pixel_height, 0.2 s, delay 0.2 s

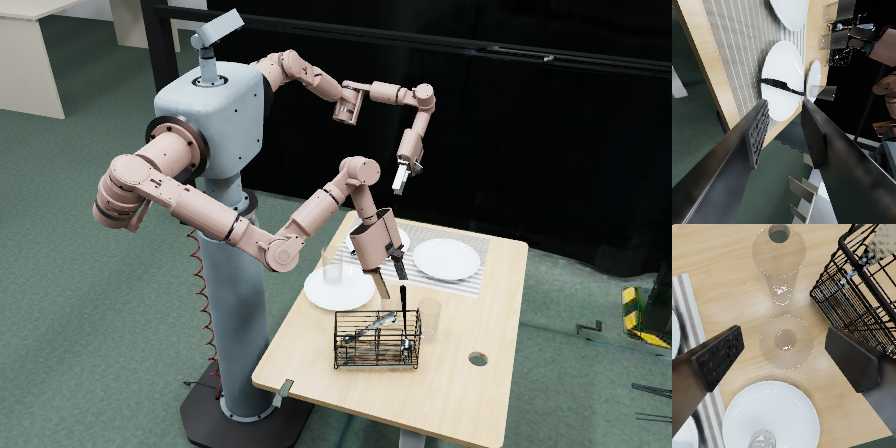R 147 992 1174, 34 91 -24, -57 0 -82, 82. L 201 1005 1676, -34 55 -76, -24 -83 -50, 30. Camera 1123, 0 56 83, 100 0 0

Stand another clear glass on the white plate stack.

R392292110500500500501 L398188118500500500501
